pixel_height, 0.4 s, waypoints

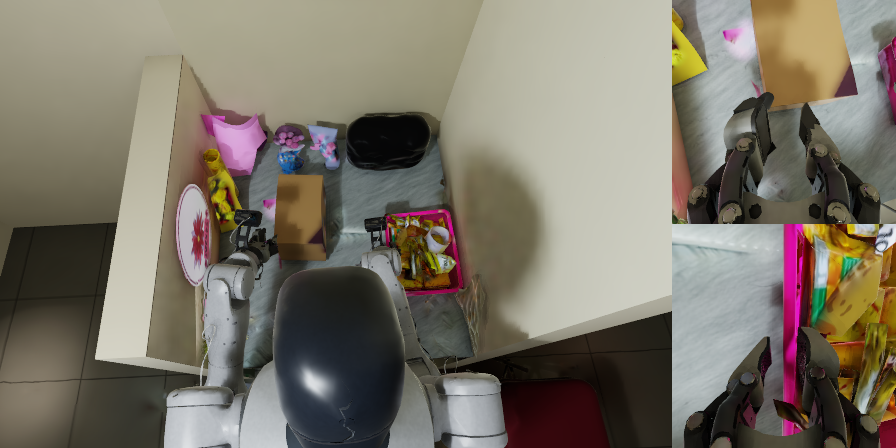R 146 1311 446, 16 87 47, 97 -22 6, 22. L -207 1111 418, 23 68 69, 97 -17 -15, 22. Camera 1384, -2 92 38, 100 2 0

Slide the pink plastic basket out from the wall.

R388250071500500500499 L270238273500500500499
